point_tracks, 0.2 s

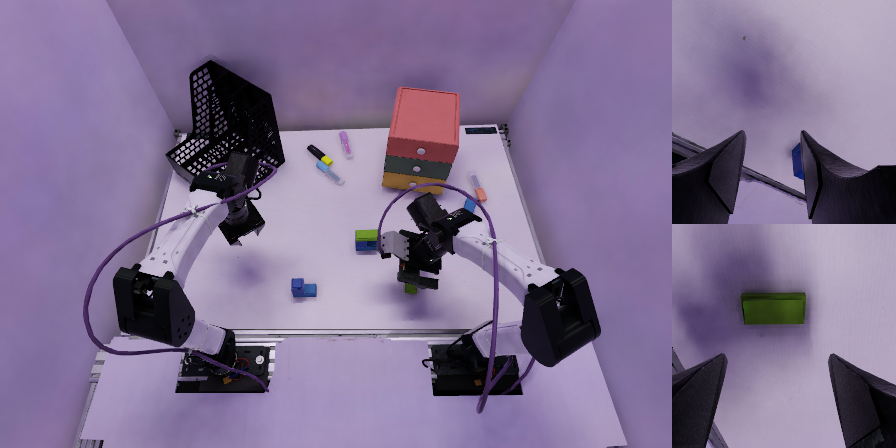R 213 120 948, -28 45 85, 12 -86 50, 82. L -224 28 926, -17 25 95, 81 -51 28, 43. Camera 952, -2 -52 -86
0: (444.0, 252.8, 0.846)
1: (419.1, 289.9, 0.922)
2: (419.5, 253.1, 0.973)
10: (242.9, 223.2, 0.811)
11: (257.3, 228.7, 0.934)
12: (235.0, 241.9, 0.917)

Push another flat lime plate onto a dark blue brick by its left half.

0: (444.8, 254.0, 0.845)
1: (419.0, 291.6, 0.919)
2: (418.9, 254.8, 0.972)
10: (242.0, 220.6, 0.821)
11: (255.2, 227.7, 0.944)
12: (233.6, 241.6, 0.924)
